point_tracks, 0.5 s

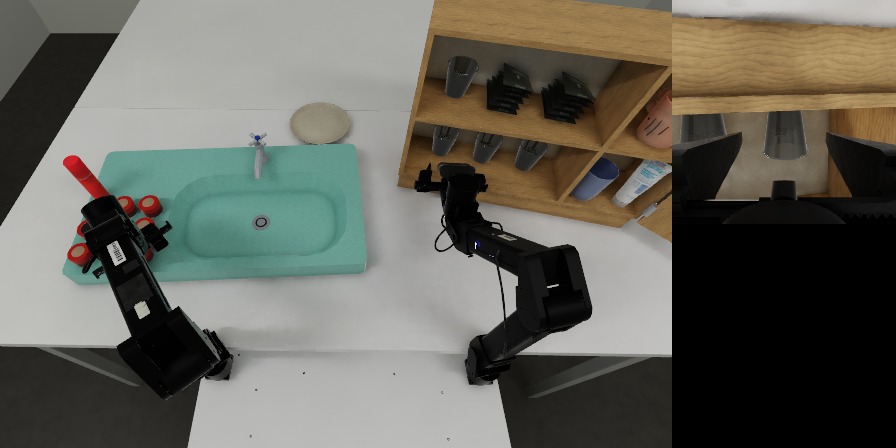R 283 -143 971, 7 -70 71, -100 -7 3, 81. L -444 68 859, -31 18 93, -74 57 -36, 47. Camera 837, 0 -54 -84
0: (453.2, 198.7, 0.886)
1: (465.9, 169.6, 0.970)
2: (426.4, 167.0, 0.972)
10: (130.2, 247.0, 0.747)
11: (127.1, 262.7, 0.847)
12: (154.2, 245.0, 0.871)

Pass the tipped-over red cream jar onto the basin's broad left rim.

0: (452.3, 199.4, 0.889)
1: (464.6, 170.6, 0.974)
2: (425.0, 168.5, 0.977)
10: (129.5, 246.2, 0.748)
11: (127.5, 259.2, 0.849)
12: (149.6, 245.0, 0.869)
